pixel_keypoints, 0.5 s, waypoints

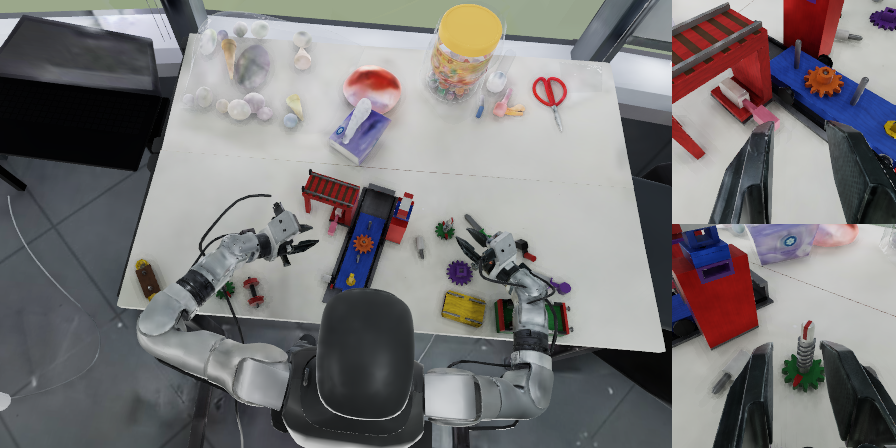R 278 25 971, -57 -62 54, 81 -53 24, 26. L -52 24 951, 80 -16 57, 41 85 -34, 28. Camera 993, 2 -39 -92

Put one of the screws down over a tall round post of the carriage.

R666569529618519528632505526 L401536463461523465447492466
